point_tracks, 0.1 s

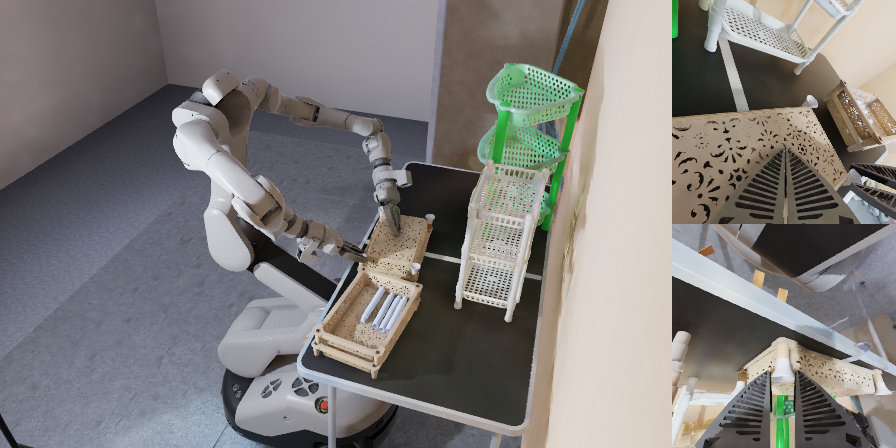R 82 103 1966, 77 35 54, -31 -54 78, 30. L 206 31 2059, 18 94 -30, -59 -14 -79, 0. Camera 1253, 0 -83 -56
0: (332.9, 243.5, 1.902)
1: (364.1, 260.3, 1.946)
2: (358.9, 251.3, 1.986)
10: (389.7, 200.3, 2.095)
11: (395.3, 232.7, 2.051)
12: (398.4, 233.5, 2.066)

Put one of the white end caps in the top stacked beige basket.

0: (332.9, 242.2, 1.899)
1: (363.8, 258.5, 1.946)
2: (359.2, 250.7, 1.980)
10: (389.5, 201.3, 2.103)
11: (395.2, 233.9, 2.062)
12: (398.2, 234.5, 2.078)
